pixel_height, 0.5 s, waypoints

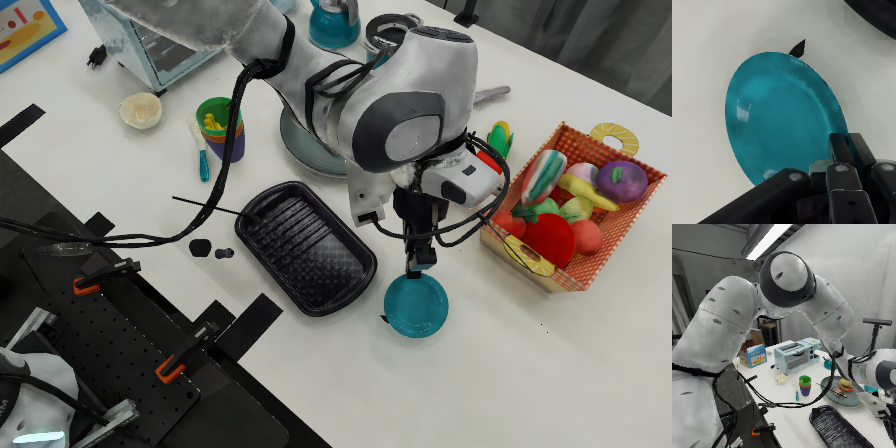R 113 620 241, 1 91 -41, -4 41 91, 6. Camera 691, -1 89 46, 100 1 0

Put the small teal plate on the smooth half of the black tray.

R415269074499501500494
